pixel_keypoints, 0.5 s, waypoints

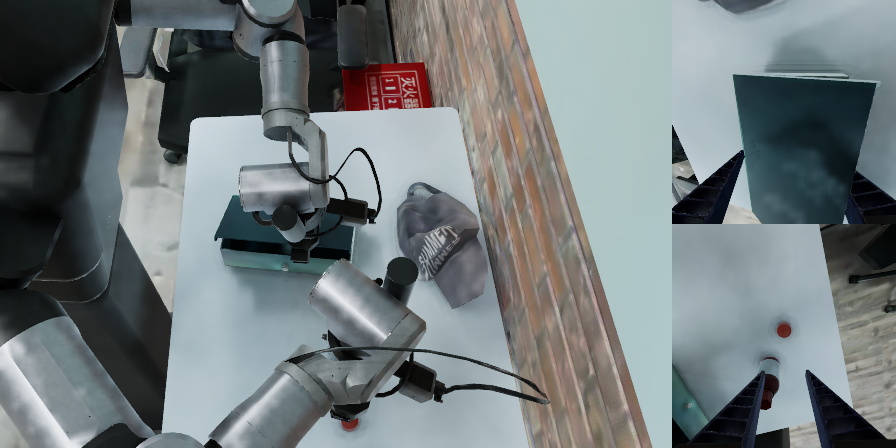R 19 251 922, 1 54 84, -26 81 -52, 46. L -48 5 1152, 12 21 97, -8 98 -21, 90. Camera 1057, 0 -54 -84

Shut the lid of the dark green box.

R514712500519721502506789499 L463484502472551502478460501
